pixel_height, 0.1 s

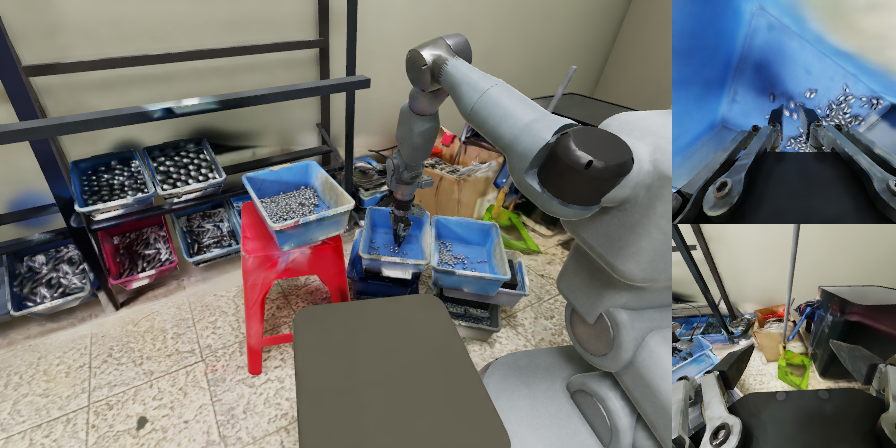R 821 461 971, -41 28 87, 91 0 42, 101. L 207 780 961, 0 100 0, 35 0 -94, 21. Camera 984, 0 59 81, 100 0 0

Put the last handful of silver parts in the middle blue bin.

L398234242500500500501
